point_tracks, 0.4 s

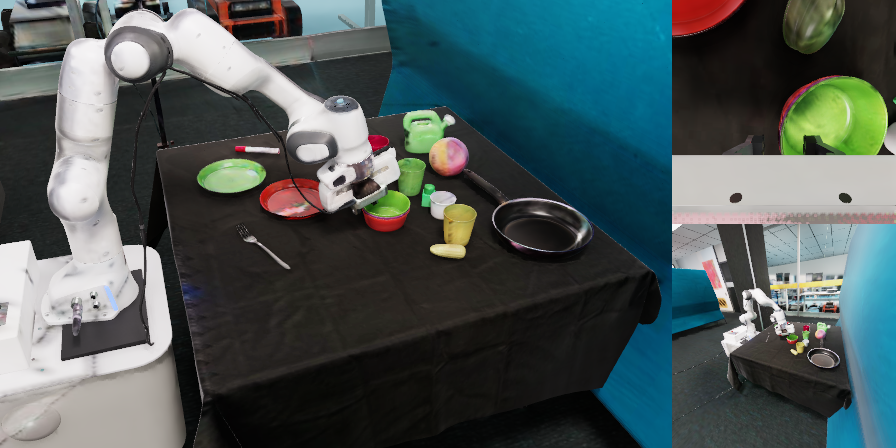R 69 -47 1443, 20 74 64, 85 -46 25, 35. Camera 850, -1 -82 -57
0: (355.9, 164.0, 1.366)
1: (355.2, 209.4, 1.436)
2: (374.7, 199.1, 1.450)

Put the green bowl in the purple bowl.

0: (353.1, 131.2, 1.316)
1: (352.3, 180.0, 1.386)
2: (372.7, 169.5, 1.400)
